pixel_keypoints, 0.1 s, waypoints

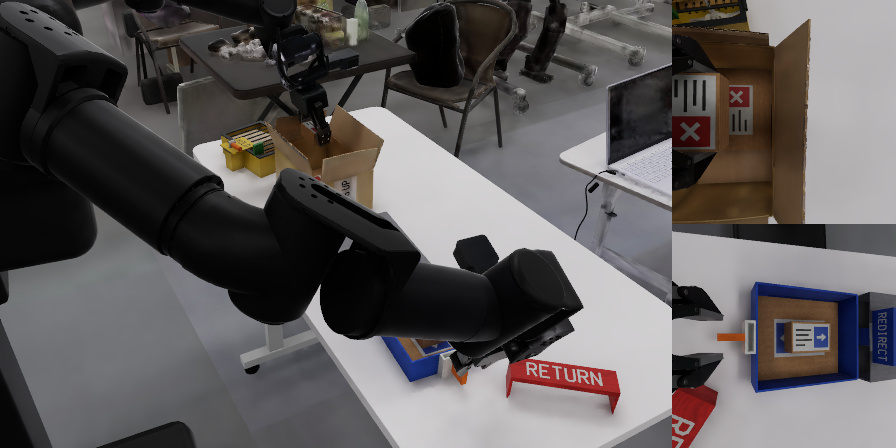R 202 205 924, -15 53 84, 93 -21 30, 33. L -44 -199 1397, 16 77 62, 49 49 -72, 66. Camera 761, 0 -83 -56

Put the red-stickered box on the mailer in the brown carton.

R664659501620712502649698500 L471298505487379510474362500
